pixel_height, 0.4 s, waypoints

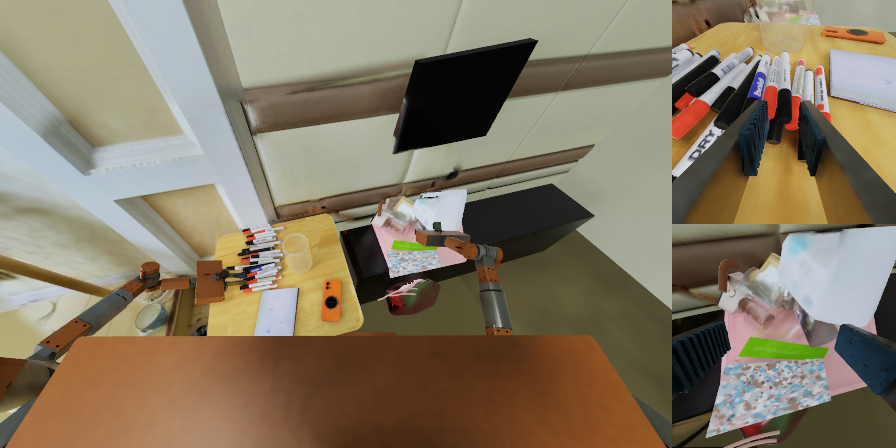R 395 744 539, 1 68 73, 100 1 -1, 88. L -378 841 371, 81 50 31, 36 0 -93, 24. Base. Camera 883, 1 79 62, 100 -1 0

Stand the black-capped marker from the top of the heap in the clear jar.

R428232139 L247278036500501500499 B500500500
